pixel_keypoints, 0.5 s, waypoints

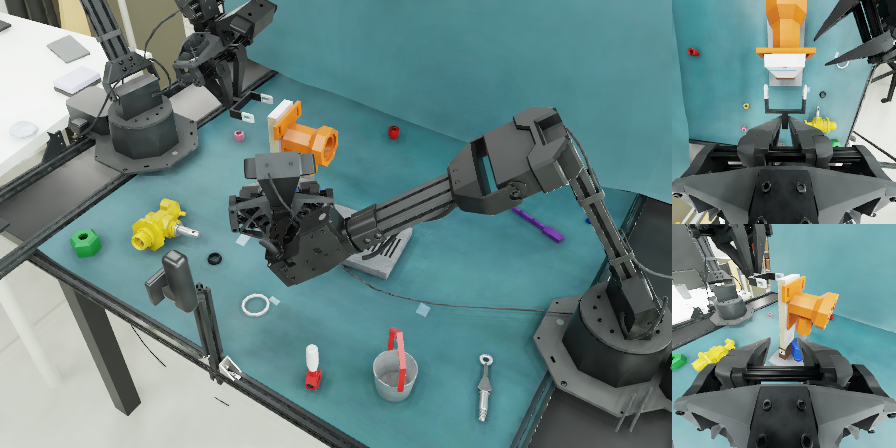R -87 -64 989, -12 -56 82, 99 -9 8, 47. L -170 -205 1037, 24 78 58, -43 62 -65, 9. Camera 796, 0 -73 -69

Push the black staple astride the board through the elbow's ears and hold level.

R448504500422442500468436500 L382218495402327502409318496
